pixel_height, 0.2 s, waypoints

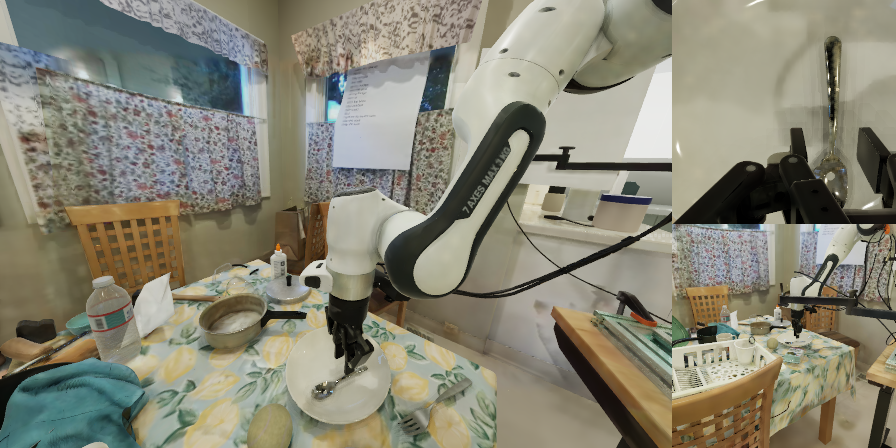R 32 380 344, -1 100 1, 50 1 -87, 36. Camera 434, 1 26 96, 100 -4 0

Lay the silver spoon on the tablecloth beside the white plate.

R344363050499499499499
